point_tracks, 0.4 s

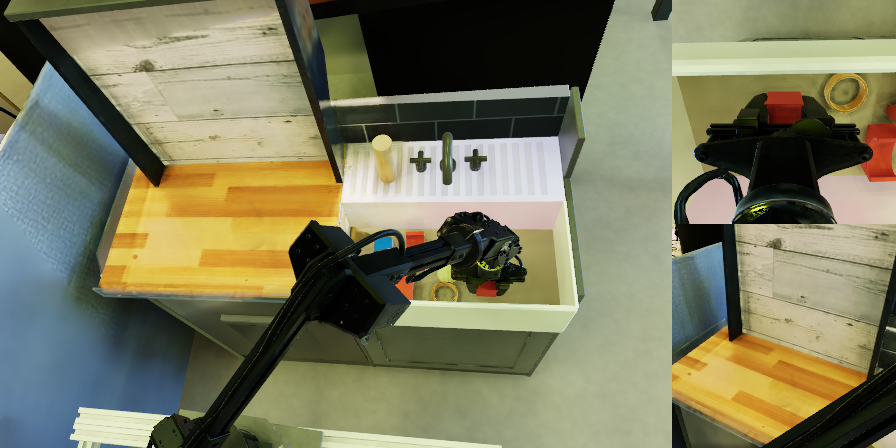R 225 90 763, 20 46 87, -97 -1 23, 29. Camera 700, -19 -46 -87
0: (491.7, 251.7, 0.659)
1: (503.9, 285.2, 0.757)
2: (469.8, 283.8, 0.769)

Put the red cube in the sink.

0: (489.0, 260.7, 0.677)
1: (491.4, 291.7, 0.778)
2: (477.8, 291.3, 0.783)
